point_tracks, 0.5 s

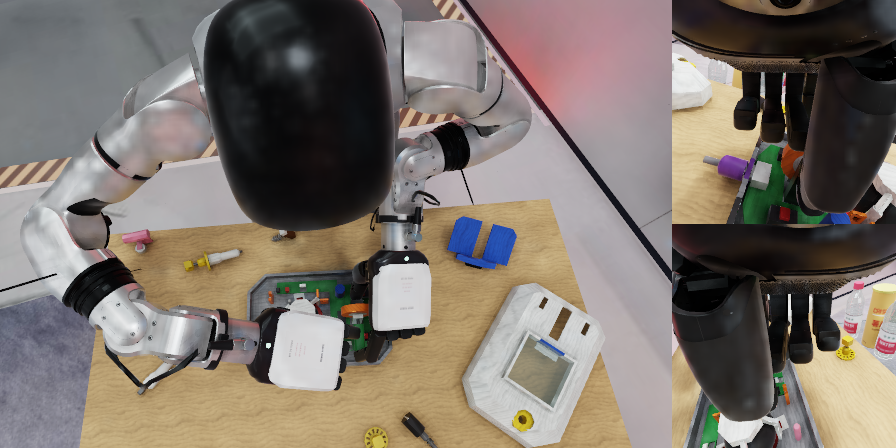R -27 161 609, -1 11 99, 100 9 0, 28, tips 5 94 209, -10 168 199, -14 78 131, -32 80 122, -51 87 115. L 38 161 659, -65 37 67, -3 -89 46, 76, tips -49 -66 184, -71 -200 181, -50 -79 119, -66 -79 108, -83 -84 96. Camera 895, 0 -40 -92
0: (314.1, 347.2, 0.490)
1: (302.0, 330.7, 0.610)
2: (333.7, 333.7, 0.609)
3: (0.005, 0.094, 0.209)
4: (-0.010, 0.168, 0.199)
5: (-0.014, 0.078, 0.131)
6: (-0.032, 0.080, 0.122)
7: (-0.051, 0.087, 0.115)
10: (417.3, 306.8, 0.579)
11: (357.6, 295.3, 0.681)
12: (361.2, 355.0, 0.637)
13: (-0.049, -0.066, 0.184)
14: (-0.071, -0.200, 0.181)
15: (-0.050, -0.079, 0.119)
16: (-0.066, -0.079, 0.108)
17: (-0.083, -0.084, 0.096)

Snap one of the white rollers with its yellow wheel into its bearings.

0: (314.1, 347.2, 0.490)
1: (299.8, 330.5, 0.610)
2: (336.0, 333.9, 0.609)
4: (-0.010, 0.167, 0.199)
10: (417.1, 307.2, 0.579)
11: (358.2, 298.8, 0.678)
12: (359.9, 348.9, 0.641)
13: (-0.048, -0.066, 0.184)
